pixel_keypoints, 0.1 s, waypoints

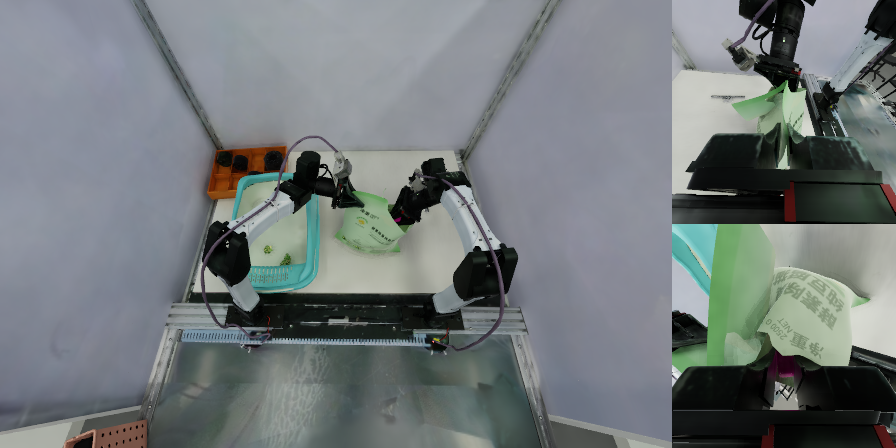R 180 -12 864, -58 26 77, 76 51 40, 21. L 78 -70 827, 98 18 2, -13 78 -62, 10. Camera 970, -3 -49 -87

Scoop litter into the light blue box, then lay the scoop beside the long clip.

R598484507560492495564497490 L503450457540469483541461475
